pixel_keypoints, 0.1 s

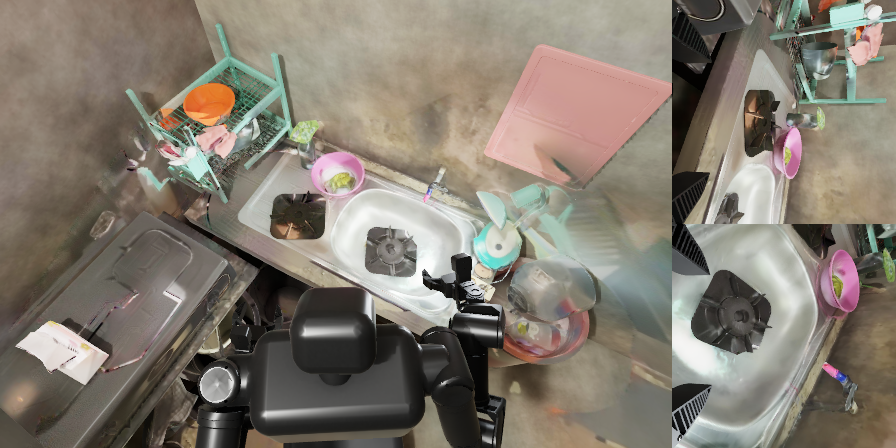R 324 134 1256, -24 -37 90, 95 -26 15, 94. L -224 237 1198, 12 -72 69, 99 8 -10, 94. Camera 1444, -2 -48 -88

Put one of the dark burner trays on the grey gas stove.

L418661507446614508414607508
